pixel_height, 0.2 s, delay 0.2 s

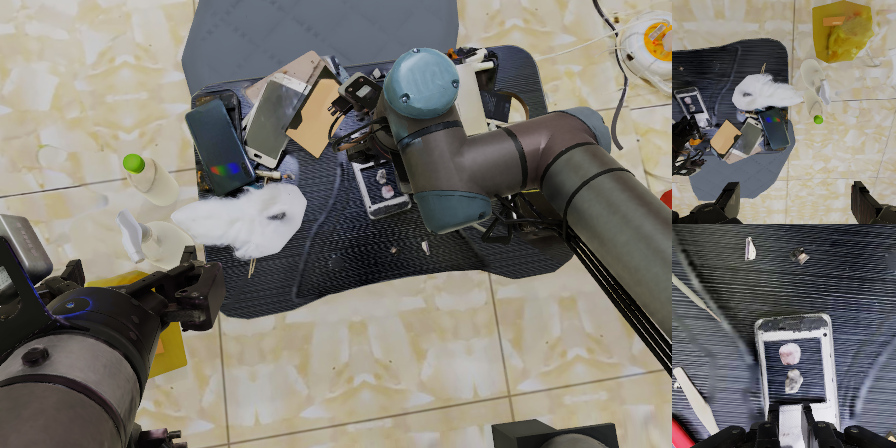R 130 877 226, 0 100 0, -97 0 -22, 20. L -139 490 31, -7 88 47, -99 -1 -12, 88. Camera 915, 6 99 13, 100 -6 0

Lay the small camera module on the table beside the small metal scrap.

R377070045500484500499
